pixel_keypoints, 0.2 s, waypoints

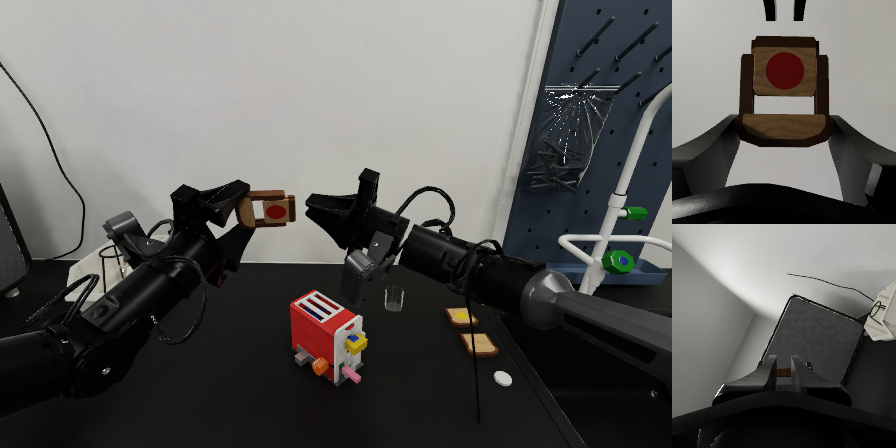R -27 -23 441, -89 -38 24, -9 67 74, 14. L -126 -19 428, 40 -66 63, -7 66 74, 67. Camera 531, 0 -92 -39

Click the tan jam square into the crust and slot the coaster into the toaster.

R554528494473465499473487492 L343582503409496467403460538
